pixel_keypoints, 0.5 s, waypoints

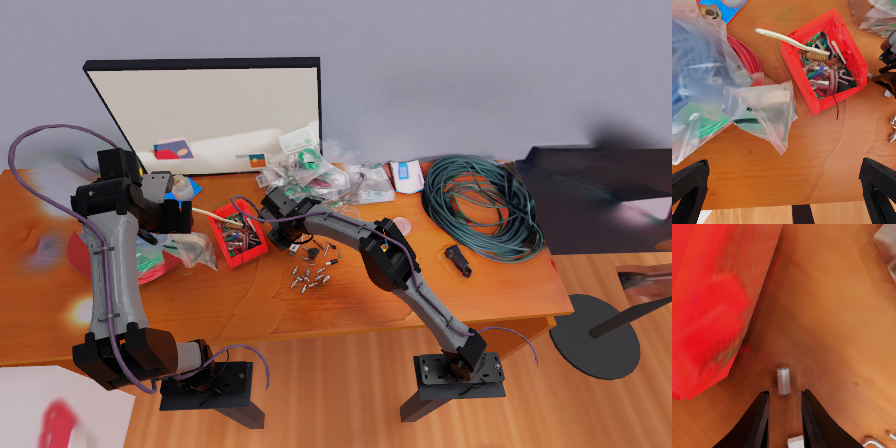R -166 44 1107, -36 28 89, 63 -63 45, 18. L -369 -4 816, -3 14 99, 100 -3 3, 90. Camera 977, 1 -56 -83

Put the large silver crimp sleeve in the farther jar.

R454510515442531515447521512 L307484500
